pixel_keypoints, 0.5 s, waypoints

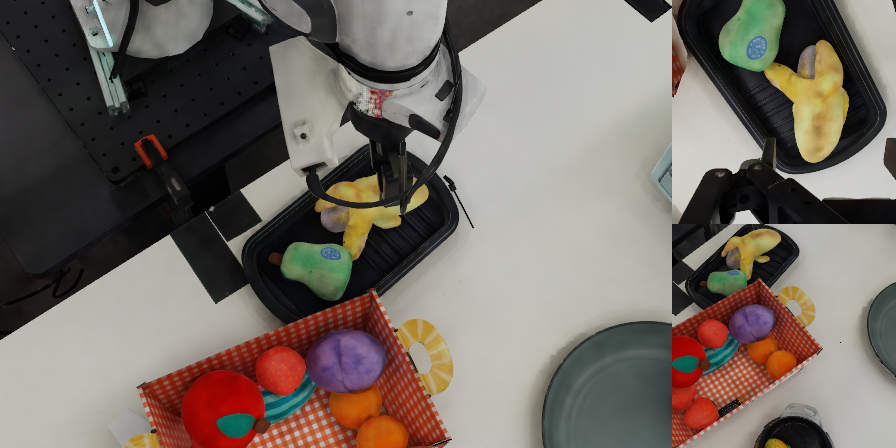R 48 -64 1030, 1 41 91, -19 -90 40, 80. Camera 1049, 0 -41 -91

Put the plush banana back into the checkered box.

R560316509565461509542347507
